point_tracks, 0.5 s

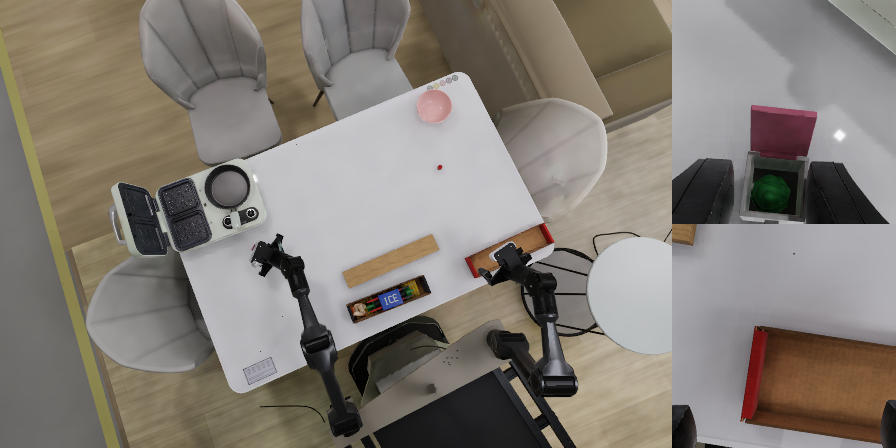R 510 127 1328, -21 -17 96, 82 -56 8, 75. L -266 99 1462, -62 -19 76, 42 -90 12, 25. Camera 1497, -1 -15 -99
0: (517.4, 274.0, 1.212)
1: (482.2, 271.7, 1.324)
2: (505.5, 255.0, 1.331)
10: (278.6, 260.4, 1.371)
11: (264.0, 246.0, 1.465)
12: (258.3, 257.5, 1.459)

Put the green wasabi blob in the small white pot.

0: (517.4, 274.1, 1.212)
1: (482.0, 271.8, 1.324)
2: (505.6, 254.9, 1.332)
10: (282.7, 262.9, 1.367)
11: (267.7, 249.0, 1.461)
12: (262.7, 259.2, 1.456)
